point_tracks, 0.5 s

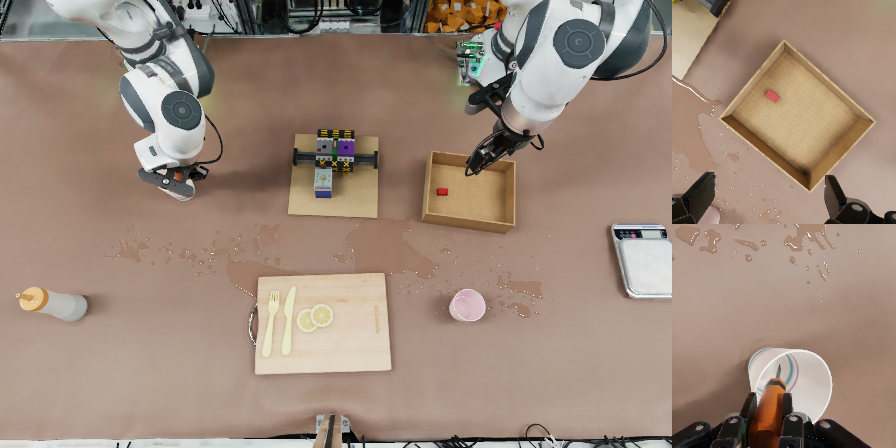R -402 -127 1036, -36 22 91, -90 -35 -27, 22. L 340 -135 881, 1 33 94, 86 -49 16, 85. Camera 1056, -1 -34 -94
0: (180.0, 157.2, 0.927)
1: (187.7, 177.6, 1.042)
2: (171.2, 171.4, 1.030)
10: (513.9, 132.2, 0.767)
11: (510.7, 151.3, 0.889)
12: (472.4, 173.4, 0.872)

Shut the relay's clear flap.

0: (179.9, 157.2, 0.927)
1: (192.1, 179.4, 1.045)
2: (166.2, 169.7, 1.027)
10: (513.9, 132.2, 0.767)
11: (510.6, 151.3, 0.889)
12: (472.4, 173.4, 0.872)
